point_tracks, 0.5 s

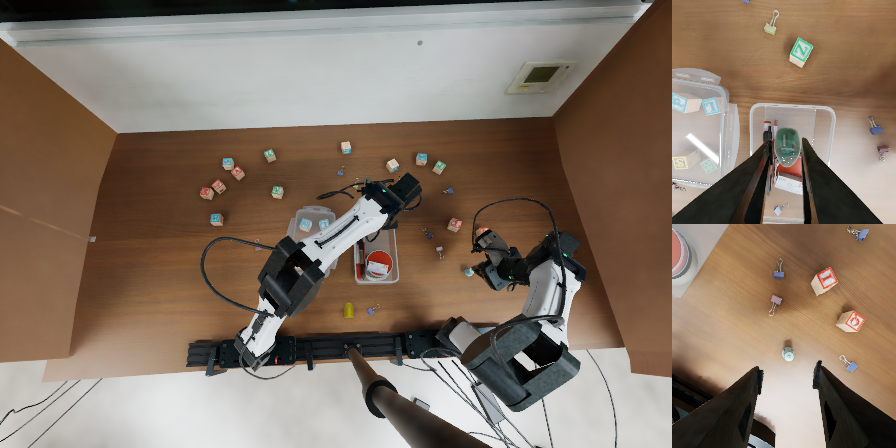R 395 110 814, -20 5 98, 82 -53 19, 48. L 107 -11 856, -2 9 100, 100 -7 3, 25. Camera 918, 0 -36 -93
0: (518.1, 269.2, 0.697)
1: (473.6, 271.9, 0.807)
2: (492.1, 257.8, 0.821)
10: (381.2, 214.9, 0.736)
11: (382.0, 219.5, 0.857)
12: (366.0, 220.6, 0.855)

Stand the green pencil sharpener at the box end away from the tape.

0: (516.2, 272.9, 0.728)
1: (472.2, 273.5, 0.837)
2: (490.4, 260.1, 0.851)
10: (376.8, 220.5, 0.793)
11: (376.4, 224.4, 0.913)
12: (364.9, 225.1, 0.912)
